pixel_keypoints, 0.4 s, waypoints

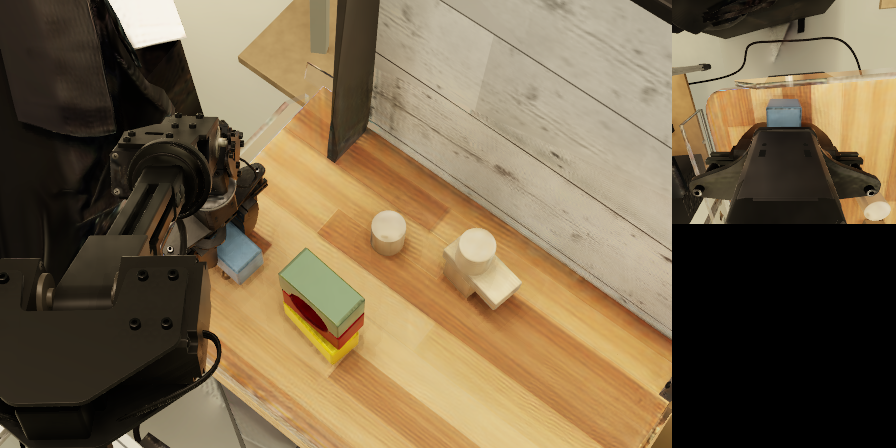R -91 11 801, 0 39 92, 69 -67 29, 28. Camera 770, 0 -40 -91

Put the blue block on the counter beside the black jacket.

R371425505371548506405499503
